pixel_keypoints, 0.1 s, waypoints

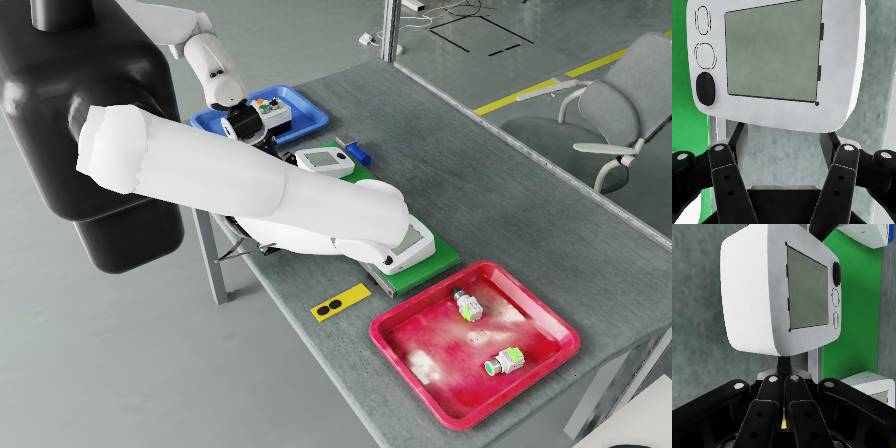R -73 23 1110, 36 22 91, 69 -72 -10, 0. L -121 -40 1202, 27 76 59, -80 52 -30, 62. Camera 870, 0 -72 -69

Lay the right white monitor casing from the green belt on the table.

R437501491451523498457508501 L405418476416501477441467485
